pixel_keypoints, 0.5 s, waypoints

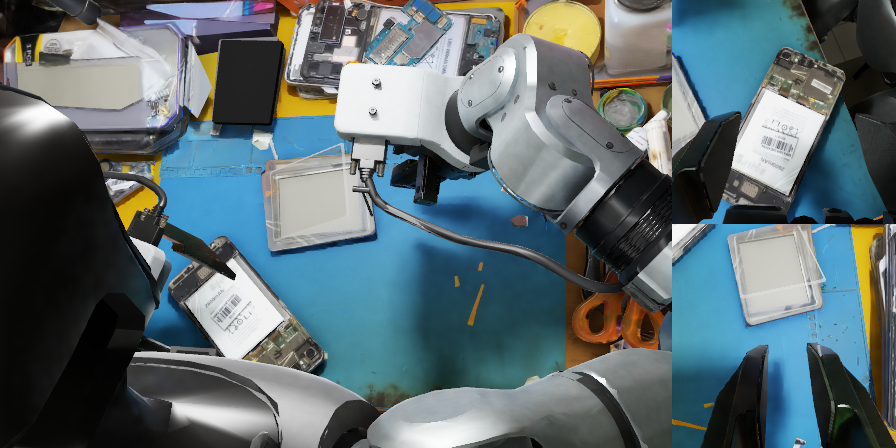R 51 -46 702, -40 20 90, 15 -95 27, 20. L -104 70 719, 78 45 44, -42 89 -17, 66. Camera 729, -26 -29 -92

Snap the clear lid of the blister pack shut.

R627340508549446510555382508 L227531499345706498391562497
